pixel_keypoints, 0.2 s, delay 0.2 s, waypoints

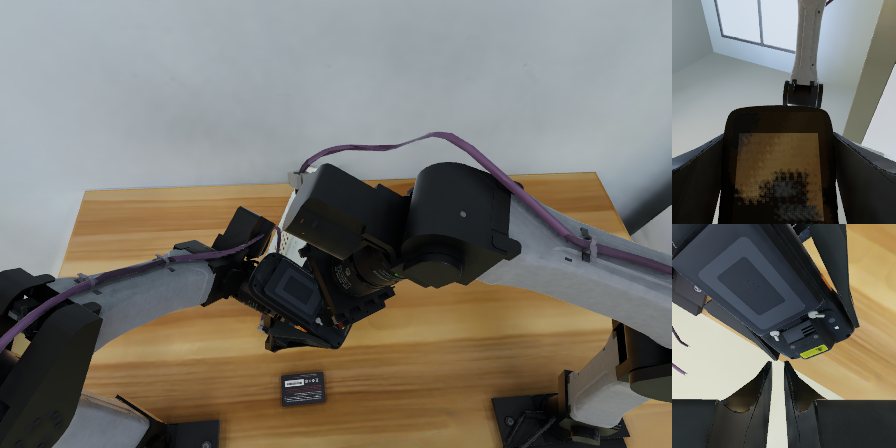R -6 113 504, -42 33 84, 81 -27 52, 8. L -4 132 560, 89 44 -9, 42 -75 51, 75. Camera 742, 4 -53 -85

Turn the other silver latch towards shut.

R534615528483647526497635521 L422584500505617482489667519
